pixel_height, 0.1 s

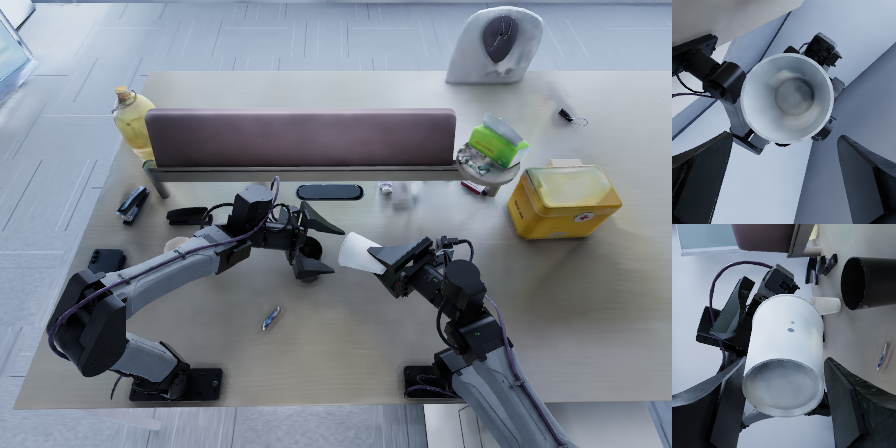R 86 711 376, -64 15 75, 11 99 -11, 60. L -5 705 394, 94 34 8, 25 -80 54, 86. Camera 954, 0 84 55, 100 0 0

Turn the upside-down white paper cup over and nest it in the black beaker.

R378254261508502505460 L332248272508504492501
